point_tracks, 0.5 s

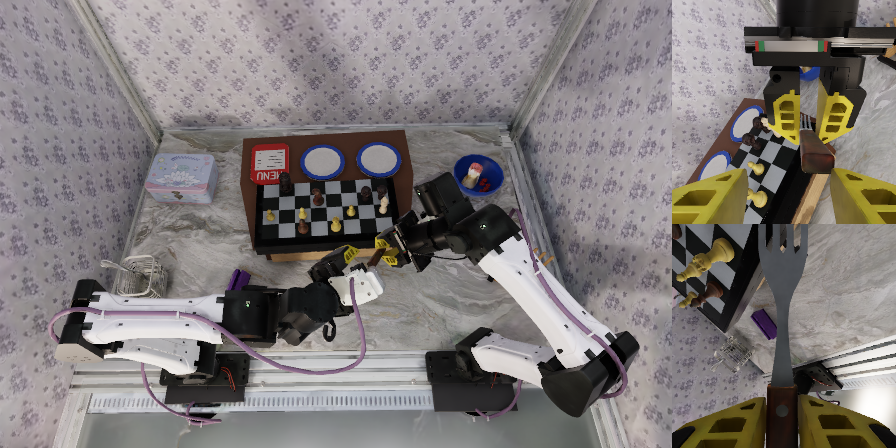R 96 52 798, -63 24 74, 48 87 12, 14. L 44 74 723, 63 -47 62, 52 85 12, 39. Camera 974, -1 -50 -86
0: (431.3, 236.6, 0.709)
1: (379.6, 242.3, 0.796)
2: (387.4, 256.9, 0.800)
10: (316.6, 303.5, 0.649)
11: (368.2, 277.8, 0.727)
12: (351.7, 250.8, 0.720)

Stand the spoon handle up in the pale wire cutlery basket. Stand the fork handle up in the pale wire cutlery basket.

0: (431.9, 236.5, 0.709)
1: (381.8, 245.0, 0.798)
2: (386.4, 253.6, 0.800)
10: (327.3, 298.7, 0.666)
11: (377.4, 276.4, 0.743)
12: (362.5, 248.9, 0.736)
